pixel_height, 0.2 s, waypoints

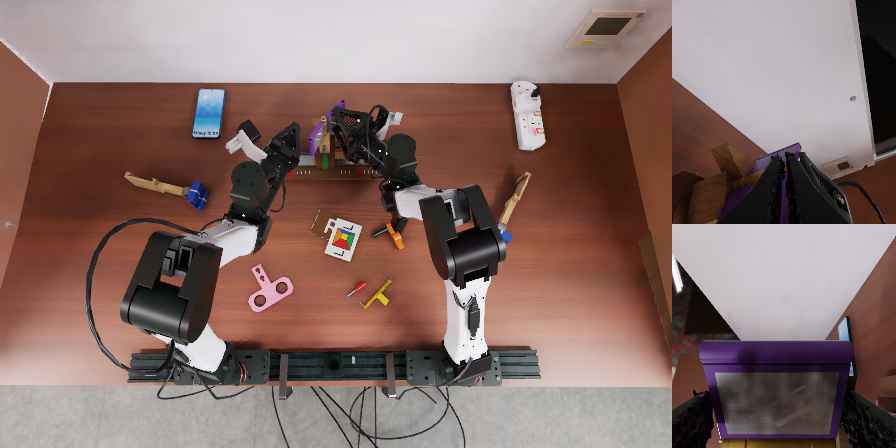R 5 735 488, -72 -2 70, -1 100 2, 64. L -87 689 439, 39 0 92, 42 -89 -18, 0. Camera 903, 0 95 31, 100 0 0

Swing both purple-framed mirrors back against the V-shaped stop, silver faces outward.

R337121169500499500458 L293131210503475519500
